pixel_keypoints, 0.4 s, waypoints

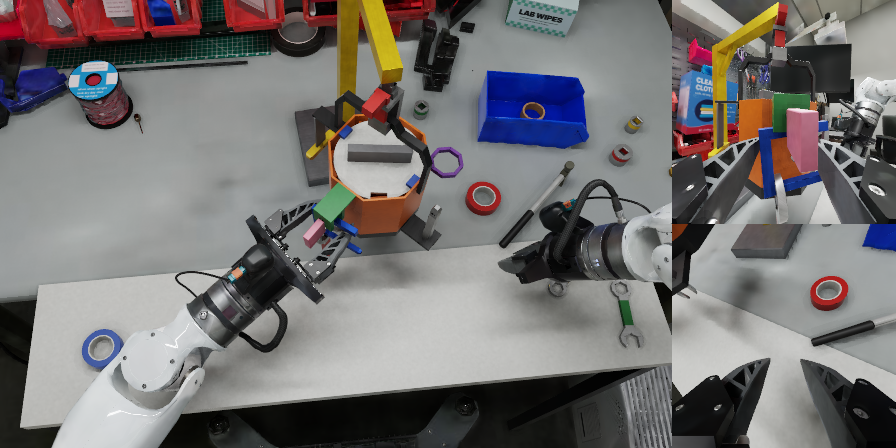R 271 53 907, -48 12 87, 80 -34 49, 33. L 1 -11 793, 74 -67 9, 66 69 -30, 48. Camera 899, 0 -44 -90

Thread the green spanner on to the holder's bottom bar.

R805551463735586483769579469 L435577500517512501486465499
